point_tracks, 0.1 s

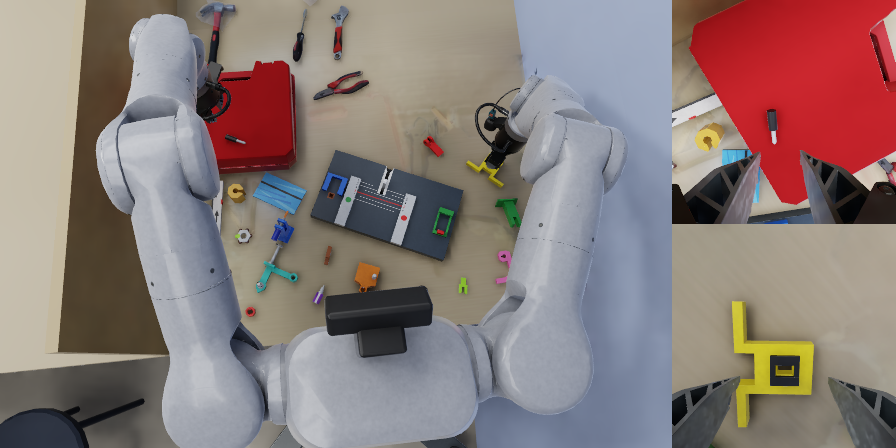R 413 -172 1110, 0 29 96, 61 -76 22, 61. L -256 -241 950, 4 17 98, 36 -92 15, 28. Camera 1057, 0 -30 -95
0: (514.6, 134.6, 0.995)
1: (487.9, 168.7, 1.101)
2: (504.6, 146.0, 1.119)
10: (200.3, 88.2, 0.832)
11: (224.0, 105.0, 0.954)
12: (215.2, 124.1, 0.947)

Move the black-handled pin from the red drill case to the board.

0: (515.6, 134.8, 0.995)
1: (488.6, 169.1, 1.101)
2: (505.6, 146.1, 1.119)
10: (200.3, 88.3, 0.832)
11: (223.9, 105.0, 0.954)
12: (215.2, 124.2, 0.947)
